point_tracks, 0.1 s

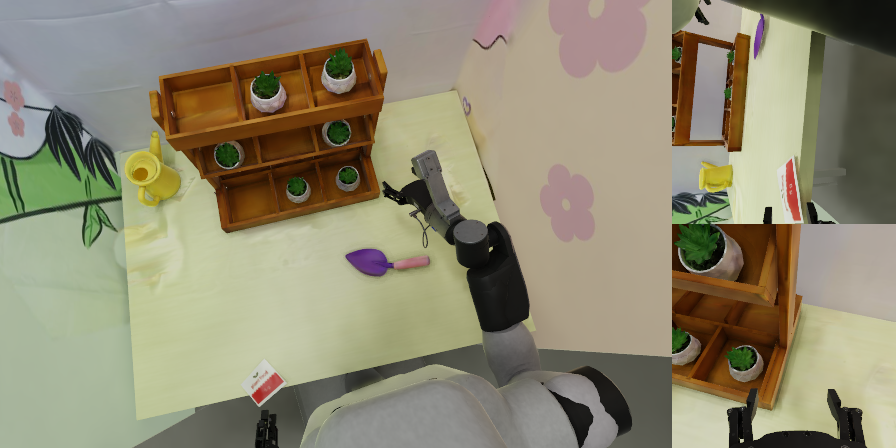R 153 -104 905, -38 -54 75, 89 -44 13, 70. L -150 437 868, -5 -79 61, 19 59 78, 36. Camera 993, 0 -28 -96
0: (430.2, 205.1, 0.815)
1: (384.5, 187.7, 0.900)
2: (418.0, 171.3, 0.911)
10: (265.7, 483.4, 0.795)
11: (273.0, 421.6, 0.890)
12: (264.8, 416.7, 0.846)

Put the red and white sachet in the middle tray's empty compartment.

10: (265.1, 484.9, 0.802)
11: (270.9, 423.0, 0.895)
12: (263.7, 418.7, 0.851)
